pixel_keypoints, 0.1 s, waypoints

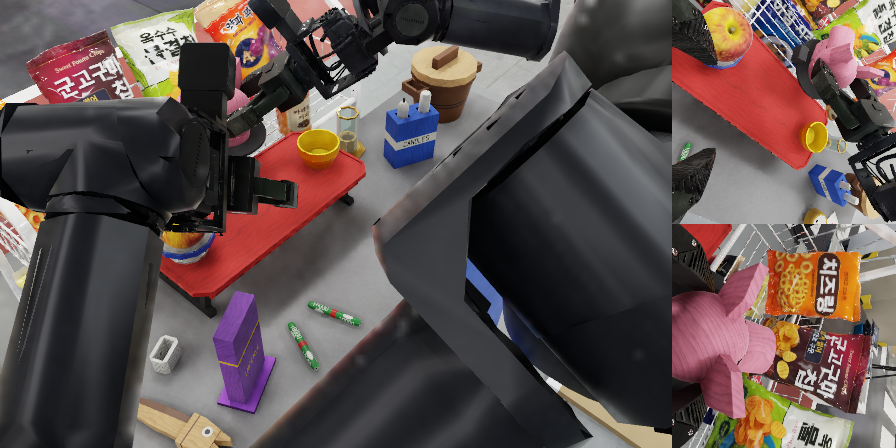R -188 -168 955, -82 32 48, 16 -68 71, 83. L -111 -31 745, 6 6 100, 100 5 -6, 85. Camera 726, 0 -70 -71

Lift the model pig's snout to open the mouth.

R448283493386362493389328463 L391419473466461463390433484
